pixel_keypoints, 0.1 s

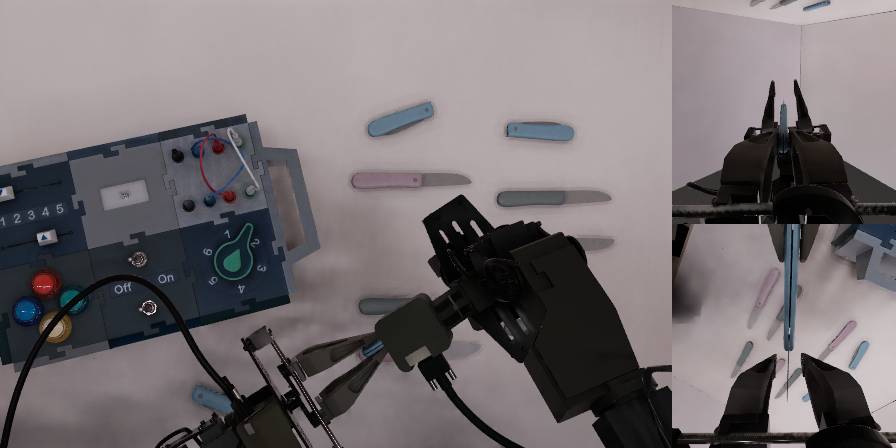R 128 61 690, -8 14 99, -55 -83 7, 29. L 38 117 651, 84 -52 14, -53 -85 3, 8. Camera 844, 11 -9 -99

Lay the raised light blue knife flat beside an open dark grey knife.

R663584482642632486606549485 L434784500533668500545693500
